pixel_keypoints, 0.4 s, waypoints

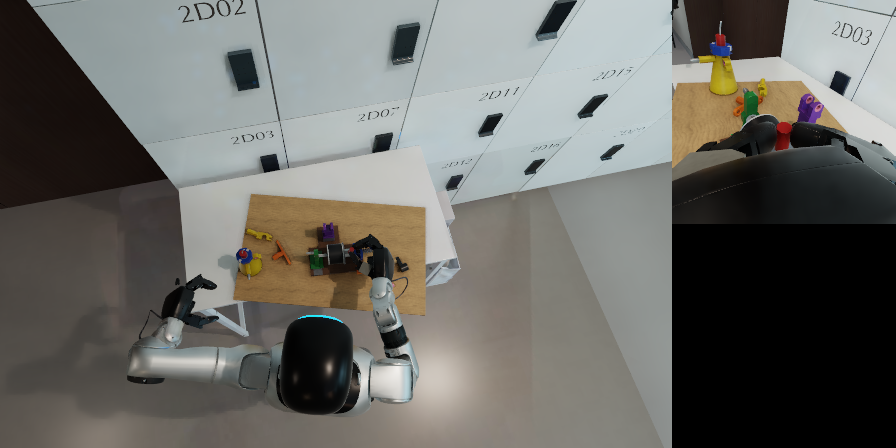R 47 72 1103, -86 -32 39, 41 -89 19, 10, tips -26 77 133, -25 93 125, -55 42 57. L -308 197 1040, 81 7 59, -15 -93 32, 65, tips 32 43 129, 36 121 129, 56 43 50. Camera 1181, 1 -36 -93

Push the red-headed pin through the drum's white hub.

R558559499516542502518532501i500500500 L330618500379589501380643499t500500500i500500500
